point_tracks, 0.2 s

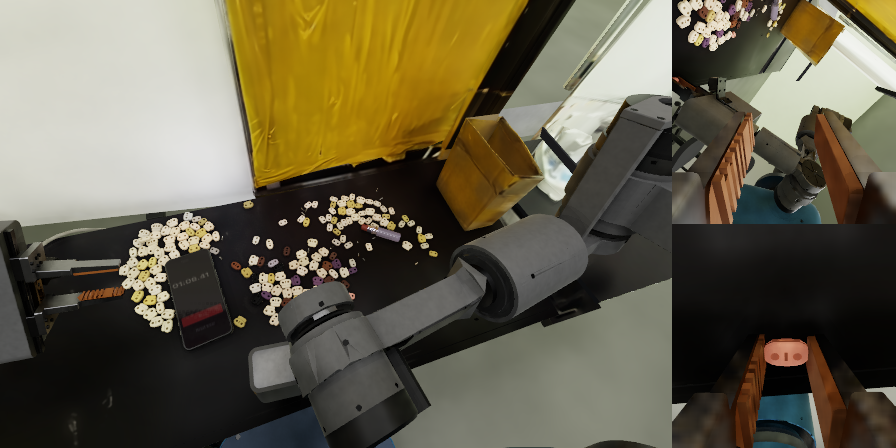R -40 237 479, -9 58 81, 97 -13 20, 18. L -247 61 346, 90 -7 43, 9 -94 -33, 27. Base. Head -16 60. Camera 548, 10 -51 -86
0: (311.3, 363.8, 0.383)
1: (296.7, 385.1, 0.476)
2: (321.8, 379.4, 0.483)
10: (-49.0, 299.1, 0.295)
11: (104.5, 261.0, 0.338)
12: (111.1, 299.3, 0.354)
base: (0.000, 0.000, 0.000)
head: (-0.278, 1.046)

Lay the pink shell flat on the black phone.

0: (311.1, 360.5, 0.377)
1: (297.9, 382.2, 0.470)
2: (320.3, 377.1, 0.477)
10: (-49.0, 299.1, 0.295)
11: (104.5, 260.7, 0.338)
12: (111.1, 299.6, 0.354)
head: (-0.276, 1.046)
